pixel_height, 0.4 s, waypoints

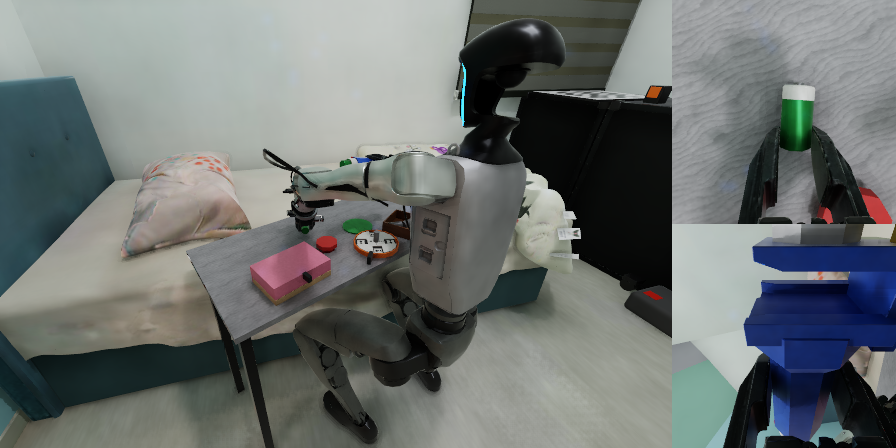R 89 264 816, -65 3 76, -15 97 -17, 40. L -94 444 759, -11 88 47, 98 1 20, 23. Camera 563, 0 49 87, 100 0 0

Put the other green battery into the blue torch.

R367165298500500500460 L311200217510549511477
